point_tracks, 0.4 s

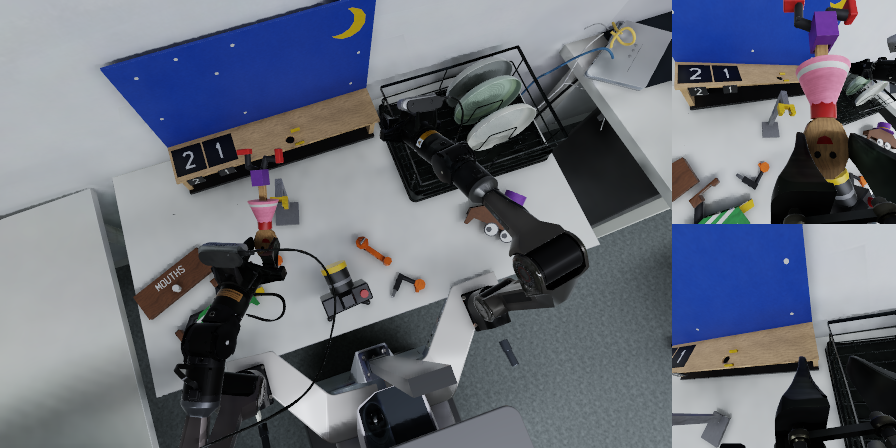R 134 -244 960, -41 -56 72, 91 -25 33, 44. L -141 40 810, 25 -65 72, 95 2 -31, 48. Camera 1080, 0 -28 -96
0: (423.9, 138.9, 0.873)
1: (382.3, 119.9, 0.950)
2: (406.3, 115.3, 0.970)
10: (236.9, 292.0, 0.723)
11: (278.9, 245.3, 0.800)
12: (247.5, 244.0, 0.821)

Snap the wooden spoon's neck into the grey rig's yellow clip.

0: (414.6, 130.0, 0.882)
1: (371.7, 106.8, 0.943)
2: (395.4, 97.7, 0.960)
10: (217.6, 311.7, 0.728)
11: (237.5, 260.0, 0.815)
12: (226.1, 261.4, 0.819)
